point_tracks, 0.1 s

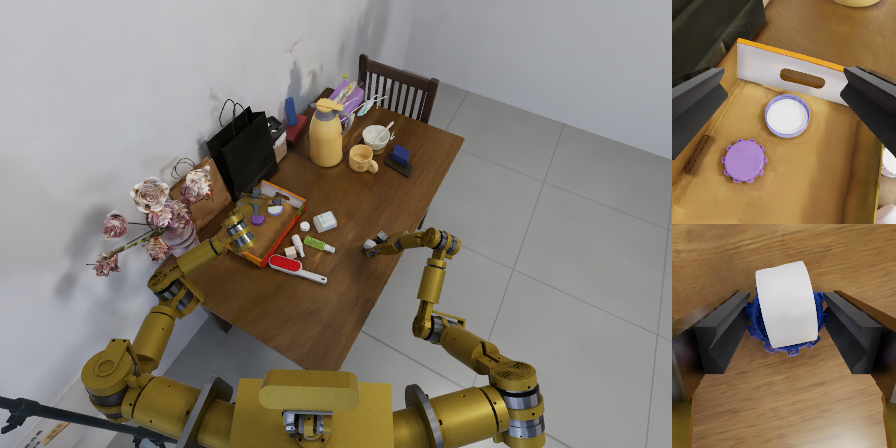R 132 91 1495, -43 13 89, 68 -60 42, 51. L -271 -113 1480, 10 -28 95, 99 13 -7, 78. Camera 1334, 1 -55 -83
0: (386.0, 244.5, 1.387)
1: (363.5, 252.6, 1.480)
2: (375.0, 241.5, 1.509)
10: (257.5, 201.9, 1.365)
11: (279.1, 196.5, 1.476)
12: (254.5, 193.5, 1.483)

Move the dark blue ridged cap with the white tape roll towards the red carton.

0: (386.6, 240.2, 1.362)
1: (364.8, 247.5, 1.457)
2: (374.5, 238.1, 1.481)
10: (257.5, 201.9, 1.365)
11: (279.3, 196.5, 1.476)
12: (254.3, 193.4, 1.483)
